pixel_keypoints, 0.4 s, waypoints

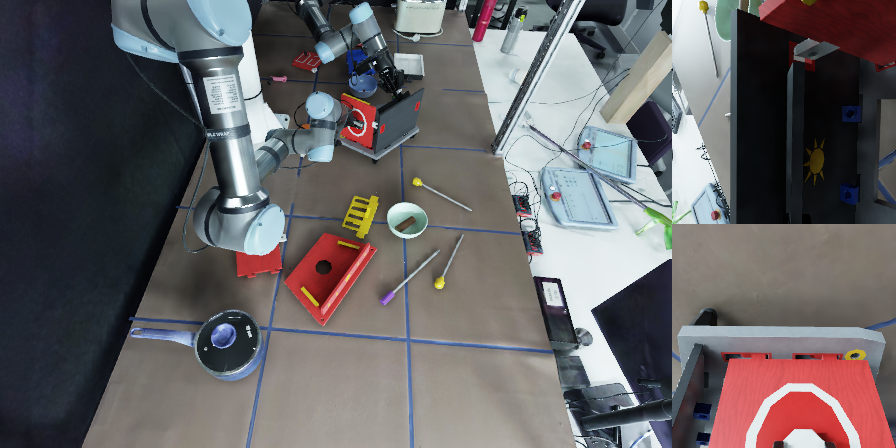R 67 -368 1309, 38 -9 92, -84 -45 31, 30. L 229 -460 1304, 48 82 31, -50 -4 87, 8. Camera 1024, 1 -57 -82

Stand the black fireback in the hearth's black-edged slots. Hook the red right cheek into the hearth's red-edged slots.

R506342504520352507515350500 L548265500561312496564311504
